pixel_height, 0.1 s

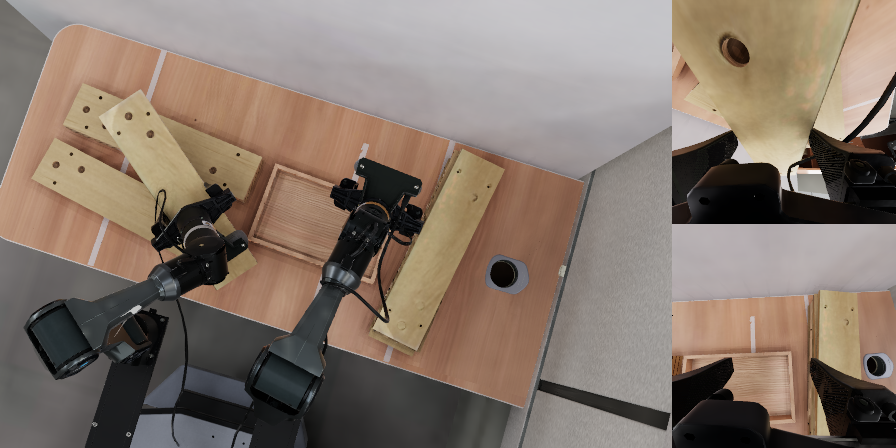R 83 1372 222, 18 91 38, 92 -2 -39, 99. L -270 1409 219, -32 78 53, -82 5 -56, 91. Camera 1521, 0 99 13, 100 0 0

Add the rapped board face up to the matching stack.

R396209129492502505501 L174204110496489498459
